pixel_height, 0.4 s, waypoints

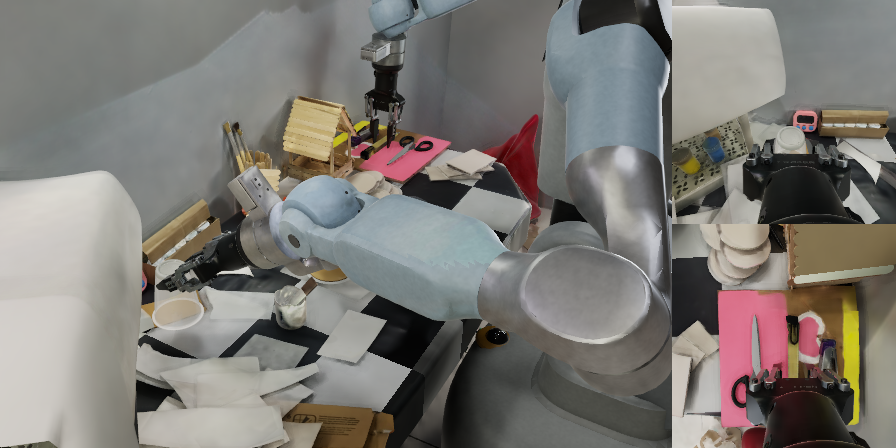R 109 692 1468, -3 100 -6, -84 0 55, 35. L -233 594 807, -74 56 36, 44 0 90, 51. Camera 713, 0 53 85, 100 0 0

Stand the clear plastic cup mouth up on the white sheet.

R383124070495503502501 L197257138530496484498
